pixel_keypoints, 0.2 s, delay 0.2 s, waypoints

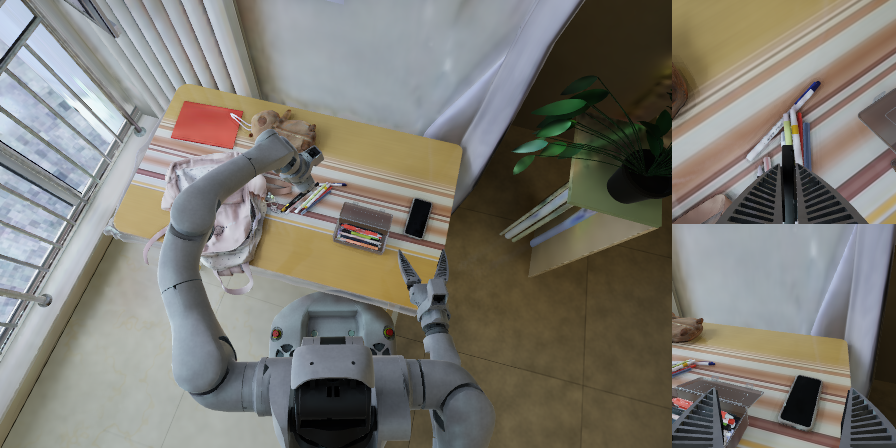R 255 89 1115, -1 -75 66, 100 -1 0, 119. L -85 -130 1311, 19 16 97, 66 71 -25, 11. Camera 1277, 1 -33 -94

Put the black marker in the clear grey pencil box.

L477439494488456494484451493
